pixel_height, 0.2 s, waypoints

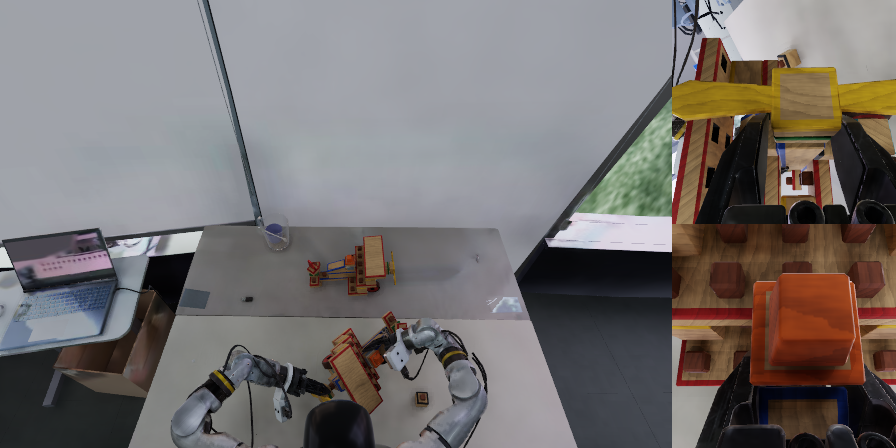R 74 932 344, -83 55 -13, -49 -59 64, 31. L -47 925 257, 85 52 -10, -45 80 40, 31. Camera 1086, -1 76 65, 100 2 0

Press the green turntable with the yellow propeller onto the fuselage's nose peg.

R369356154500500500469 L322389161500500500469
